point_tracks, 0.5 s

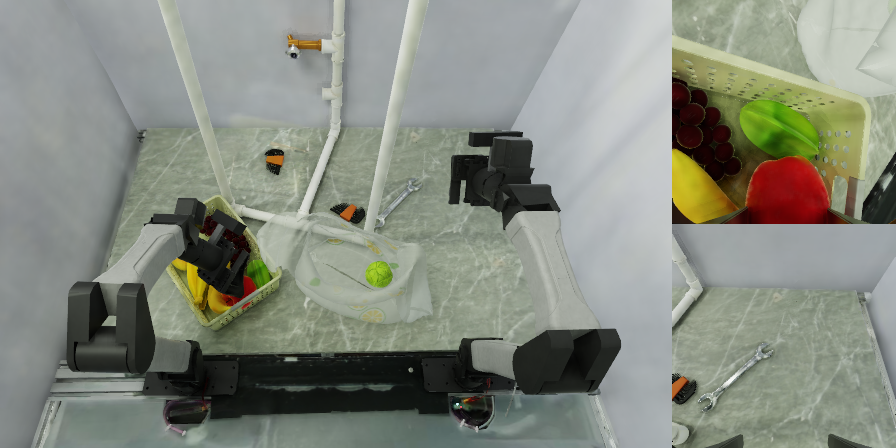R 291 -68 893, -4 -30 95, 100 -3 4, 74. L -243 150 943, 50 41 76, 70 32 -64, 63. Camera 953, 3 -52 -86
0: (490.5, 207.8, 0.778)
1: (447.3, 193.8, 0.891)
2: (489.5, 192.8, 0.894)
10: (191.6, 272.4, 0.852)
11: (241.5, 296.5, 0.917)
12: (222.2, 281.2, 0.970)

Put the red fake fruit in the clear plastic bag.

0: (490.5, 207.8, 0.778)
1: (447.3, 193.9, 0.891)
2: (489.5, 192.9, 0.894)
10: (182.8, 269.5, 0.831)
11: (233.8, 296.1, 0.892)
12: (216.0, 281.4, 0.945)
